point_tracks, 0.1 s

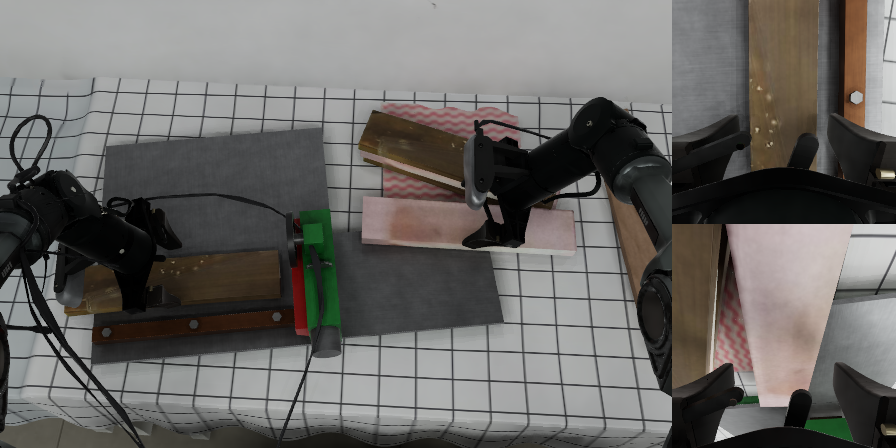R 181 -16 888, -49 36 80, -6 90 -44, 81. L -218 64 873, 36 38 85, 8 90 -43, 74. Camera 876, -2 -43 -90
0: (538.4, 173.9, 0.792)
1: (471.5, 178.7, 0.910)
2: (473.8, 246.2, 0.866)
10: (109.3, 239.9, 0.771)
11: (168.1, 307.3, 0.853)
12: (170.3, 240.1, 0.894)

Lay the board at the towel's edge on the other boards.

0: (538.4, 174.0, 0.792)
1: (471.5, 178.6, 0.910)
2: (473.7, 246.5, 0.866)
10: (81.2, 239.3, 0.762)
11: (142.6, 307.6, 0.844)
12: (145.2, 240.3, 0.885)
